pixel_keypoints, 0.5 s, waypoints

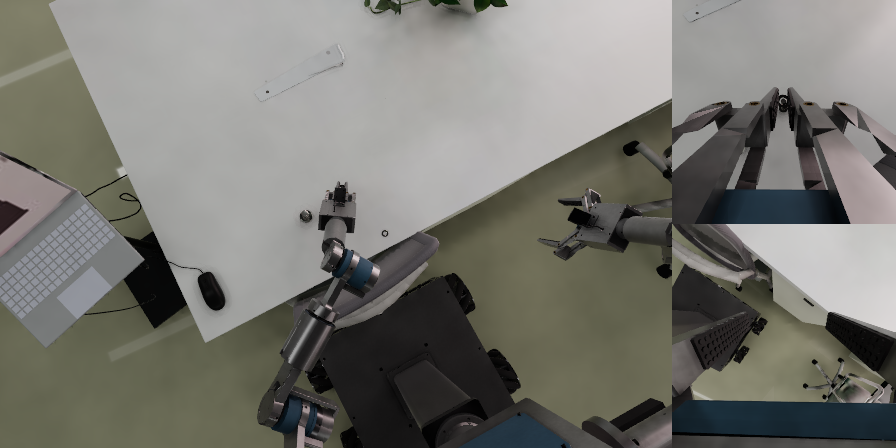R 495 -5 981, -14 -6 99, 46 -89 1, 93. L 16 -98 1132, 7 -46 89, 100 9 -3, 11. Camera 1205, -1 -15 -99

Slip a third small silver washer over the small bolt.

L504474508511446507502445507
